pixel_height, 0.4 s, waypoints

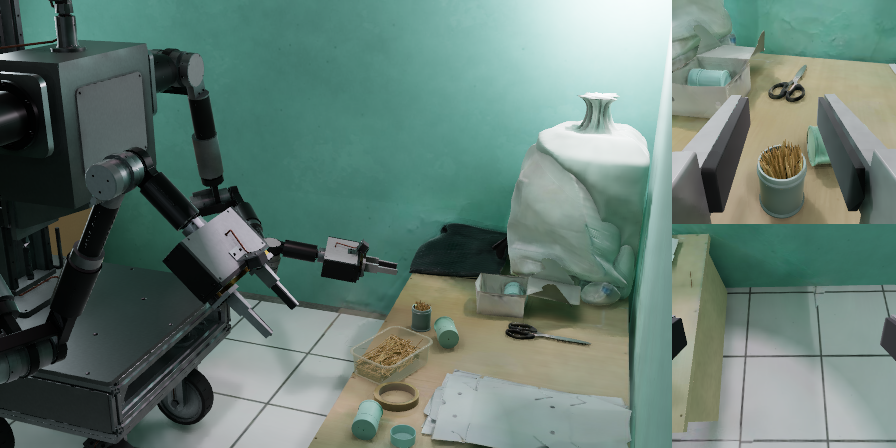R -84 512 1029, 69 68 -24, -35 2 -94, 82. L 132 750 1751, 98 18 -6, -6 -1 -100, 28. Base. Camera 906, 0 34 94, 100 0 0

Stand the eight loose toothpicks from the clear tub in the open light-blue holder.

done
